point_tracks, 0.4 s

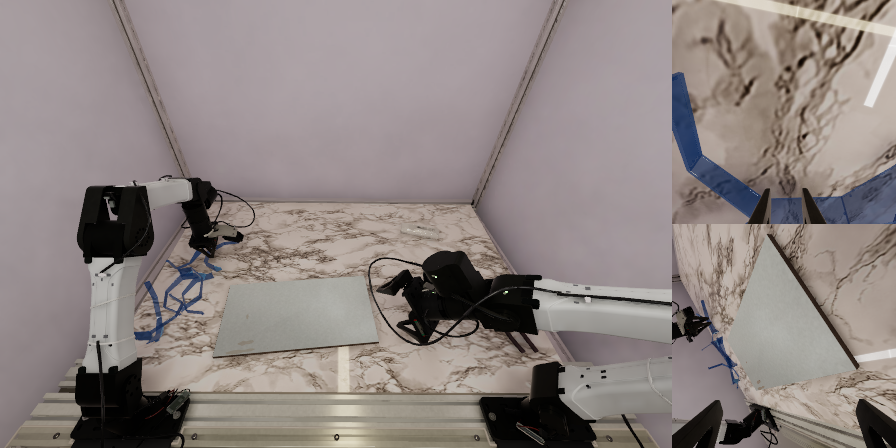R 126 188 602, -62 27 74, 50 86 10, 94. L -403 93 861, -2 78 63, 18 62 -77, 21. Camera 647, 2 -77 -64
0: (439.6, 304.6, 0.513)
1: (379.5, 285.9, 0.596)
2: (403.5, 327.6, 0.607)
10: (200.3, 223.9, 0.786)
11: (210.2, 257.3, 0.845)
12: (212.5, 248.5, 0.877)

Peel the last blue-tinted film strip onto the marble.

0: (439.6, 304.7, 0.513)
1: (379.5, 285.9, 0.596)
2: (403.6, 327.6, 0.607)
10: (194.8, 223.6, 0.788)
11: (205.0, 256.8, 0.848)
12: (207.6, 248.2, 0.878)
